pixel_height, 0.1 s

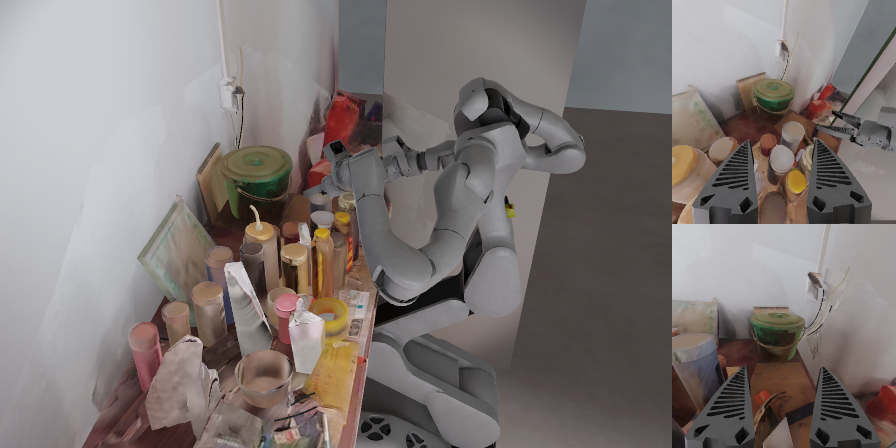R 48 1055 1831, -88 36 31, 30 -7 95, 119. L -31 933 1551, -32 60 74, 86 -13 49, 107. Camera 1234, 0 56 83, 100 0 0

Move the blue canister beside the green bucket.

R351174179500500500499 L329176298480513506499
